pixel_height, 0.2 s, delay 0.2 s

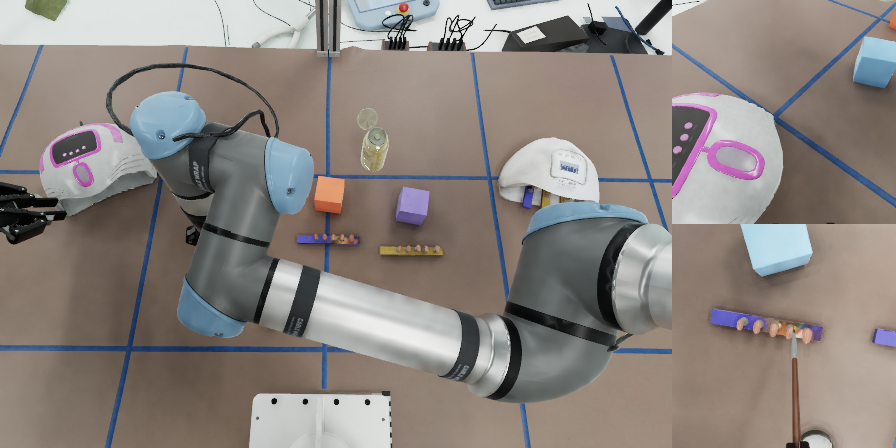R -167 636 183, 3 98 -18, 99 0 16, 5. L -537 666 274, 47 80 38, 64 0 -77, 35. Camera 796, 2 94 35, 100 -2 0

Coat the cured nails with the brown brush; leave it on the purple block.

R236256152500500500495 L055209129500500500499
